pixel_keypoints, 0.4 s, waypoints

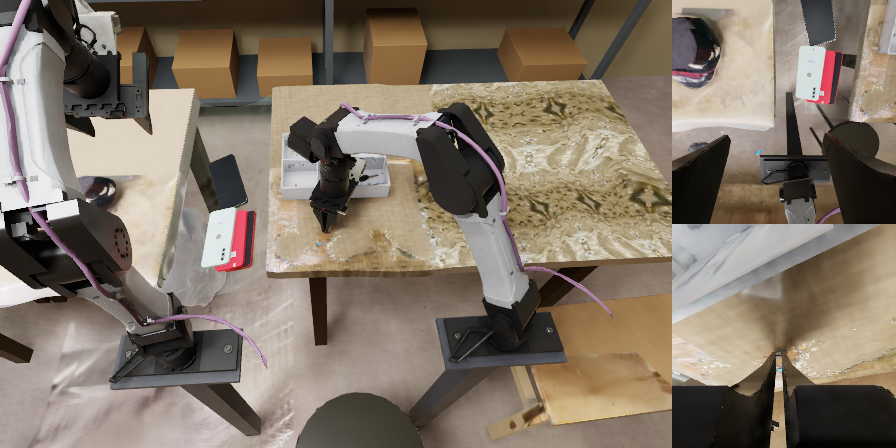R -19 3 910, -2 56 83, 92 34 -21, 5. L -346 -157 666, -6 9 99, 100 -6 6, 87. Camera 777, 1 -55 -83

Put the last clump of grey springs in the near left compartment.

R487397435475443449483448454 L243309500320351500249355499
